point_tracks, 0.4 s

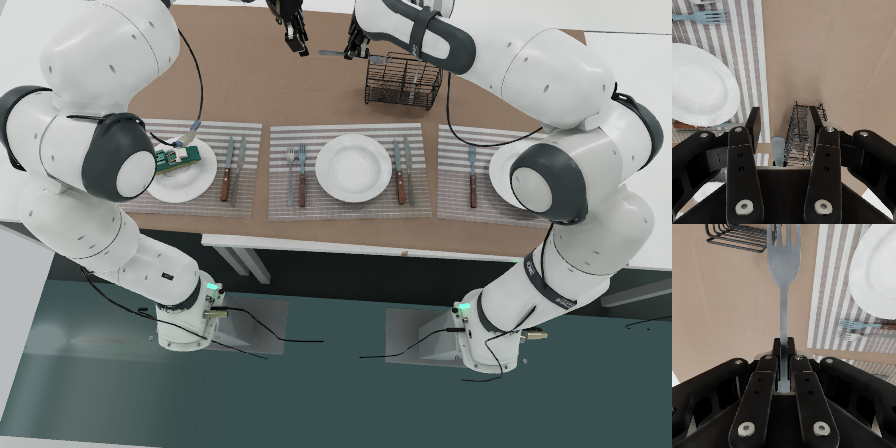R 31 -414 977, -33 23 91, 2 97 -24, 8. L -77 -425 953, 23 33 92, -3 -94 34, 42. Camera 1022, 1 -35 -94
0: (368.8, 19.0, 0.867)
1: (348.7, 48.5, 0.980)
2: (349.1, 58.6, 0.974)
10: (285.9, 2.5, 0.843)
11: (303.5, 34.4, 0.964)
12: (303.6, 55.0, 0.942)

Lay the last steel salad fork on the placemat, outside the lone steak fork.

0: (397.2, 41.3, 0.868)
1: (375.0, 71.3, 0.980)
2: (377.4, 78.6, 0.976)
10: (257.3, -2.2, 0.824)
11: (278.7, 31.6, 0.945)
12: (277.7, 52.3, 0.923)
